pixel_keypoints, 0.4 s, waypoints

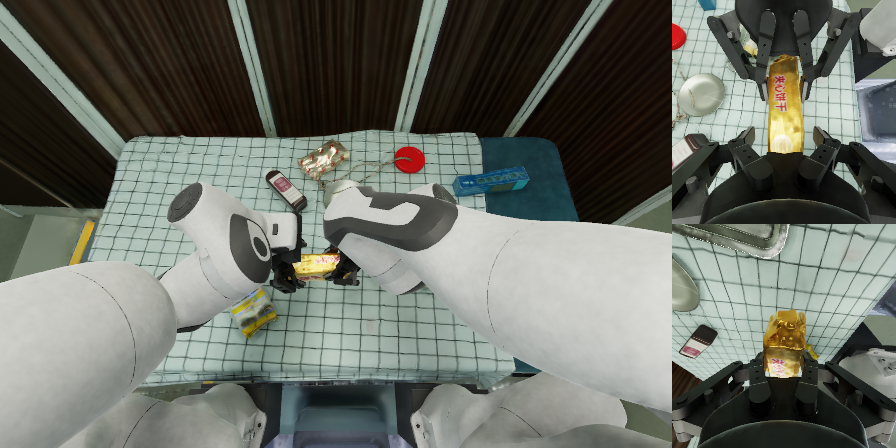R -14 90 751, -56 38 74, 5 90 -42, 45. L -77 90 750, 43 37 82, 2 91 -42, 85. Camera 865, -1 -42 -91

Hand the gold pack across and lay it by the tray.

R531534497497542495498579499 L421521454455586456457512462
